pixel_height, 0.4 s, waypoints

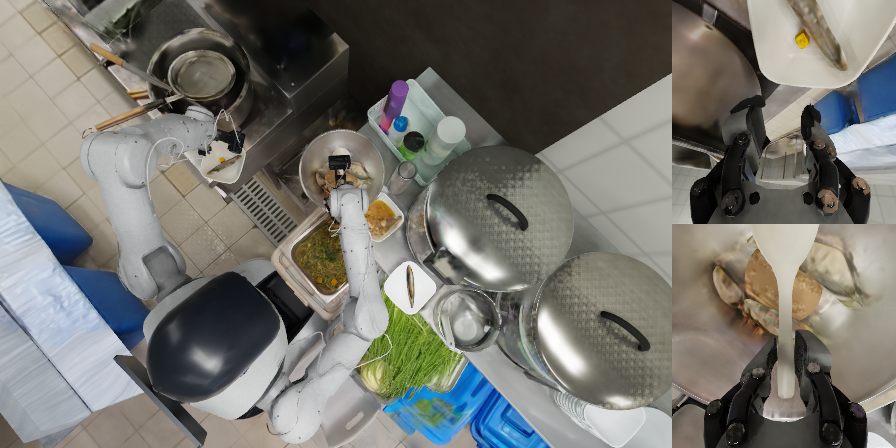R 35 1247 288, -3 93 37, 100 0 7, 17. L -430 1244 446, -19 97 14, -21 10 -97, 35. Camera 1348, 1 99 14, 100 -1 0

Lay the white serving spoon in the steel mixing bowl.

R343191078500500500486 L208144104500500500499
